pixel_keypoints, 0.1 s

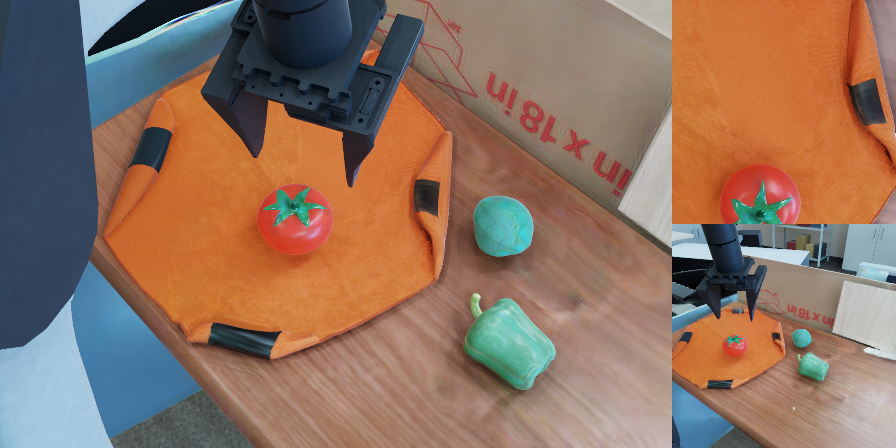R -24 -48 617, 12 42 90, 92 29 -26, 74. Camera 588, 0 -59 -81

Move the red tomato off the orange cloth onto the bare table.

R431263520396395509514444515
